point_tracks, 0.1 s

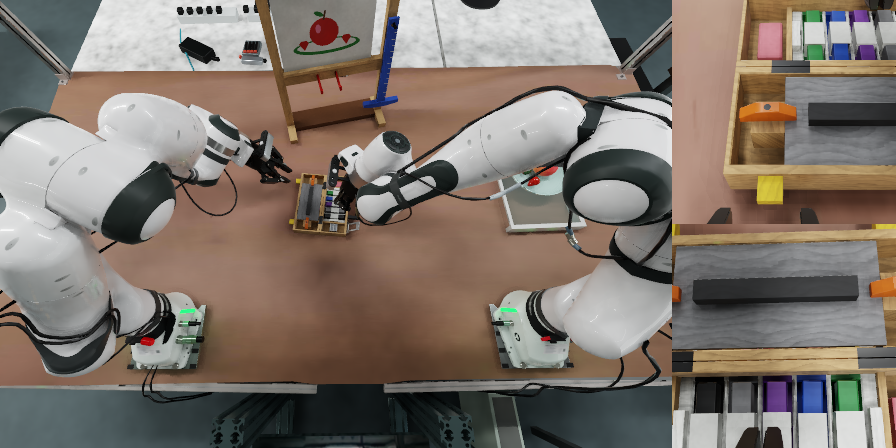R 8 -75 962, -38 31 87, 9 -93 37, 5. L -169 -168 1002, 65 33 69, -9 93 -36, 37. Camera 928, -1 -36 -93
0: (353.9, 185.9, 0.858)
1: (338.0, 204.7, 0.958)
2: (338.7, 197.8, 0.967)
10: (258.0, 158.6, 0.919)
11: (285.7, 182.6, 0.991)
12: (288.2, 168.3, 1.012)

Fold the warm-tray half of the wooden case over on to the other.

0: (350.0, 187.0, 0.875)
1: (334.3, 205.0, 0.975)
2: (335.0, 198.1, 0.985)
10: (258.0, 158.5, 0.919)
11: (285.7, 182.5, 0.991)
12: (288.2, 168.4, 1.012)
